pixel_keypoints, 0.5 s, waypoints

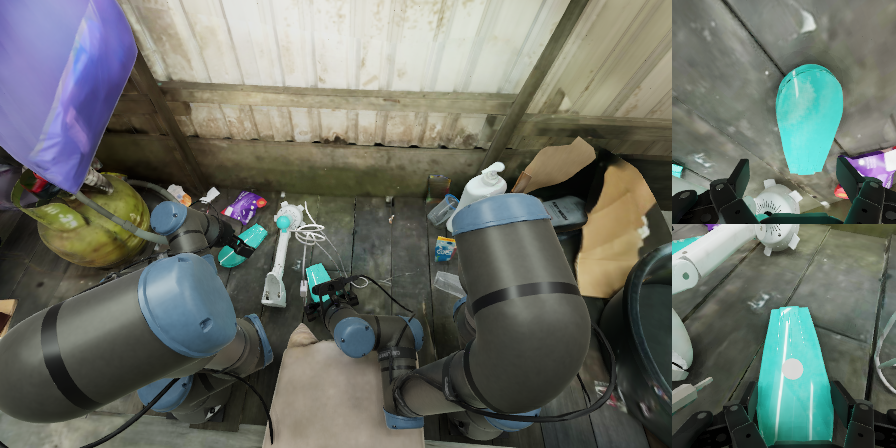R -29 211 1003, -22 -9 97, 94 -29 19, 75. L -276 54 1037, 26 23 94, -74 -57 35, 87. Camera 983, -1 -52 -86

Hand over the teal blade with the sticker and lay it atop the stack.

R500630497476618498504603497 L394504487403501491428537485
